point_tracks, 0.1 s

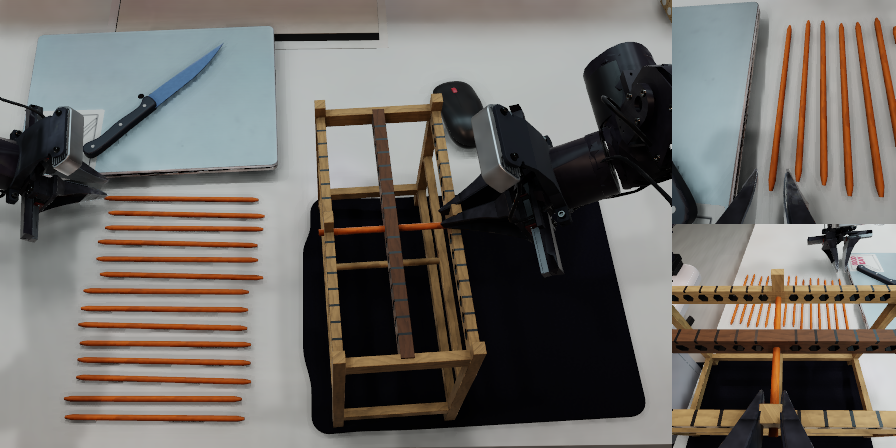R 112 -9 728, -86 30 40, -7 -86 50, 12. L -289 -45 931, 75 19 64, 11 91 -40, 19. Camera 830, 1 -49 -87
0: (582.5, 172.4, 0.680)
1: (457.9, 229.5, 0.720)
2: (452.9, 200.2, 0.737)
10: (-8.7, 161.8, 0.855)
11: (94.4, 200.7, 0.923)
12: (94.8, 171.8, 0.939)

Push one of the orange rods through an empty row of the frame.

0: (582.7, 172.5, 0.681)
1: (457.1, 223.9, 0.724)
2: (453.9, 205.6, 0.734)
10: (-8.2, 164.2, 0.857)
11: (94.6, 203.3, 0.924)
12: (95.2, 174.7, 0.941)
